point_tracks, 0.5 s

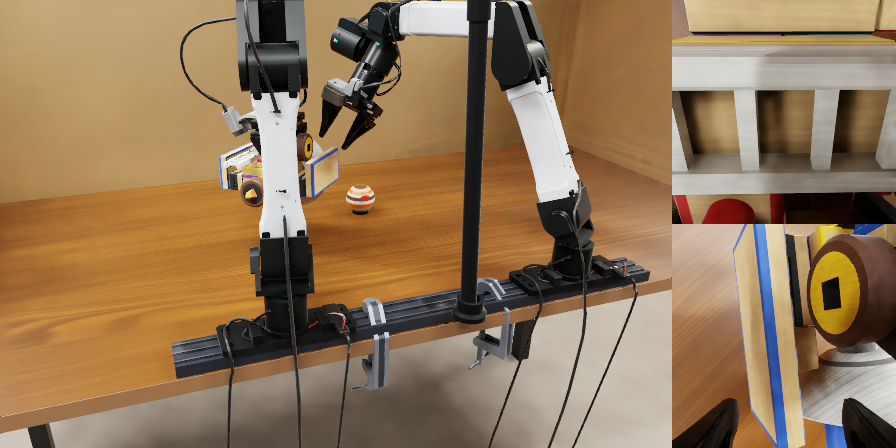R -2 -164 1129, -49 86 13, -82 -50 27, 50. L -101 -112 1107, 3 93 36, 34 -35 88, 63. Camera 517, -1 -92 -40
0: (366.2, 81.2, 1.114)
1: (350.1, 146.2, 1.119)
2: (320.1, 129.2, 1.138)
10: (277.8, 98.9, 1.064)
11: (290.9, 158.2, 1.144)
12: (272.3, 169.8, 1.071)

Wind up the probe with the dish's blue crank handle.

0: (361.5, 88.5, 1.118)
1: (347.6, 153.4, 1.119)
2: (316.8, 137.6, 1.139)
10: (277.7, 98.9, 1.064)
11: (286.3, 160.9, 1.126)
12: (276.8, 166.8, 1.089)
